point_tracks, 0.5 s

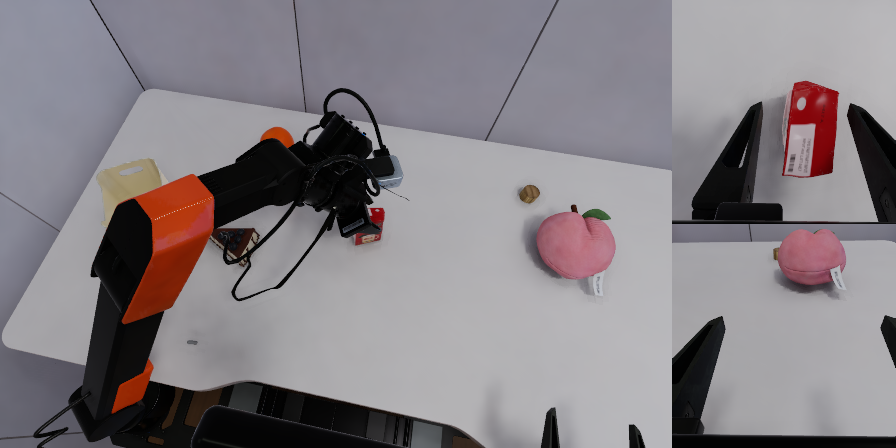R 326 256 490, 21 -86 46, 98 19 -9, 94. L 63 -16 667, 58 25 78, 21 87 -44, 55. Camera 668, 0 -45 -89
0: (602.5, 543.2, 0.435)
1: (546.4, 415.2, 0.495)
2: (639.4, 436.5, 0.484)
10: (332.1, 193.1, 0.574)
11: (378.4, 234.2, 0.650)
12: (367.3, 196.7, 0.683)

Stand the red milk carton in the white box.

10: (332.4, 193.4, 0.573)
11: (374.2, 220.4, 0.662)
12: (371.2, 210.4, 0.671)
